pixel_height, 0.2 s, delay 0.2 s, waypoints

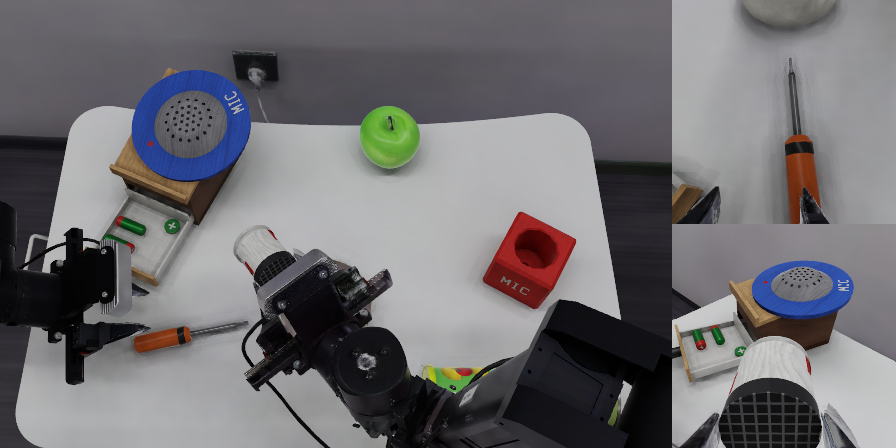R -43 718 283, -56 26 79, 79 -10 60, 48. L -211 806 278, 74 66 13, 14 4 -99, 37. Camera 865, 2 90 43, 100 -2 0

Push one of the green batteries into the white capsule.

R282279146500500500490 L125284065502519533491
